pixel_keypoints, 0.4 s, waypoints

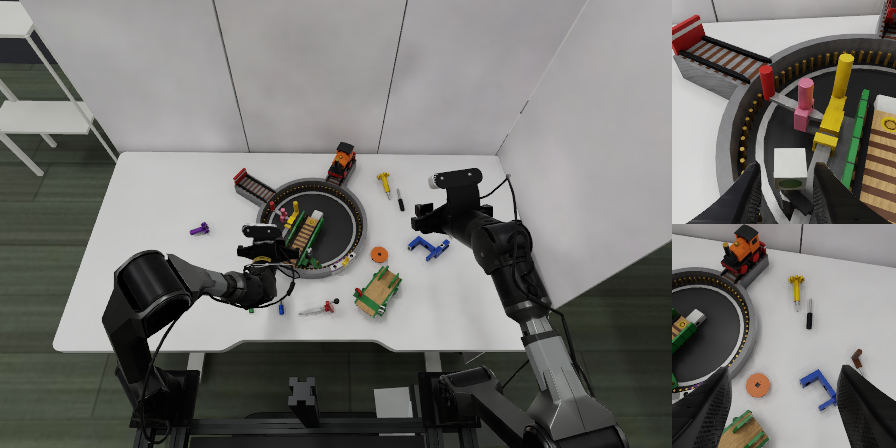R 191 -32 744, -19 -27 94, 98 -16 15, 59. L -158 32 972, 1 -47 88, 100 4 1, 28. Camera 939, 3 -51 -86

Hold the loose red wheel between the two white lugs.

R628506496584485500608478494 L429560489448521490426519490
